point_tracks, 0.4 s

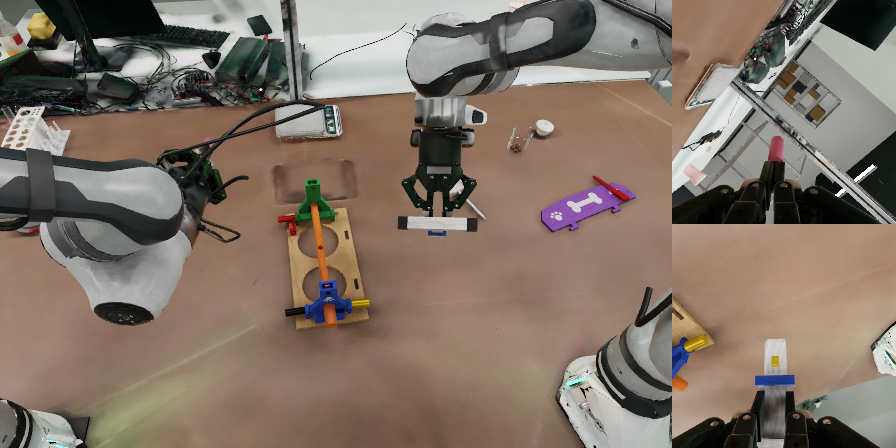R 190 -1 809, 3 96 28, 97 4 -26, 20. L -239 -130 786, 6 -70 71, -66 -56 -50, 6. Camera 857, 0 -62 -79
0: (439.4, 159.3, 0.775)
1: (426.5, 222.8, 0.814)
2: (448.1, 223.7, 0.804)
10: (184.7, 196.4, 0.701)
11: (199.3, 148.5, 0.780)
12: (210.9, 157.7, 0.793)

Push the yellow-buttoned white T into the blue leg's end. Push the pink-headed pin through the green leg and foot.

0: (407.4, 161.2, 0.784)
1: (403.3, 226.1, 0.806)
2: (414.2, 225.9, 0.802)
10: (184.7, 181.9, 0.720)
11: (200.9, 135.9, 0.797)
12: (209.3, 143.1, 0.808)
